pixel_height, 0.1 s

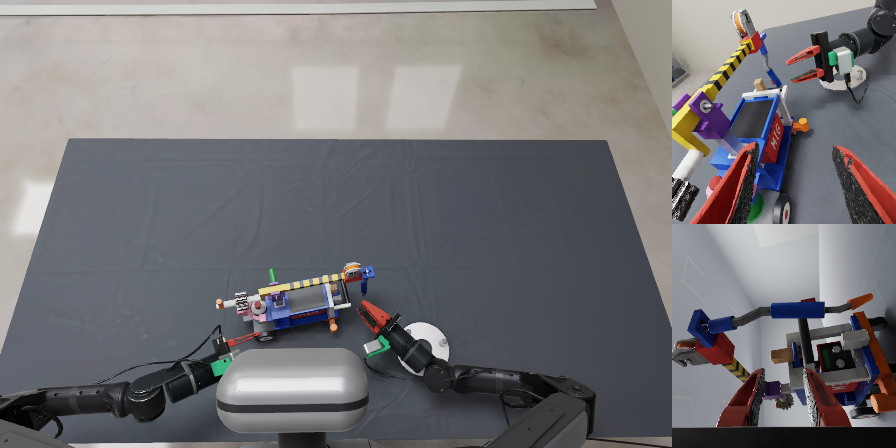R 89 1074 313, -74 -8 67, -20 97 -10, 36. L -149 993 197, 82 34 46, 37 30 -88, 49. Camera 1208, 2 89 45, 100 -2 0

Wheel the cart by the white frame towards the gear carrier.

R364307129504498494501 L258348216500500500501
